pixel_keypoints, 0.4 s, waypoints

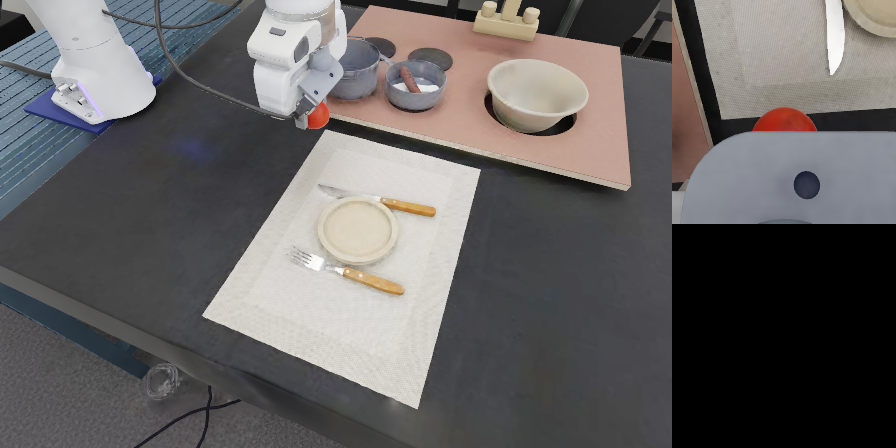R -41 -189 609, 3 57 82, -46 74 -49, 50. Camera 499, -1 -59 -81

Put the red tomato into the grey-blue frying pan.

R567146558562252530555265564
